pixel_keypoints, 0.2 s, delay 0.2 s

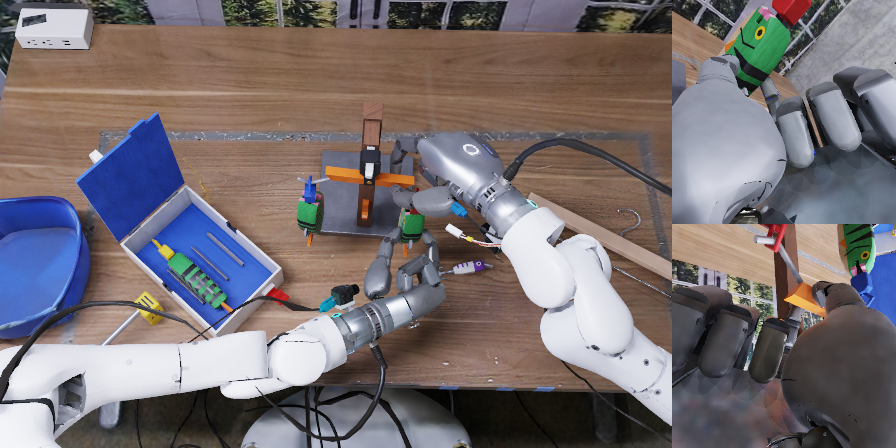R 80 -60 1000, -46 21 86, -7 96 -28, 11, tips -67 -151 223, -66 -169 224, -35 -148 128, -15 -150 123, 1 -156 118. L 117 15 1118, 10 -96 27, 100 9 -3, 28, tips -57 152 220, -57 188 220, -27 155 120, -5 155 118, 13 161 109. Camera 1195, 0 -40 -92

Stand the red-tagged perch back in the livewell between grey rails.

R608397500558425499557446502t500500500i500500500 L571626499582513500569511499r500500500
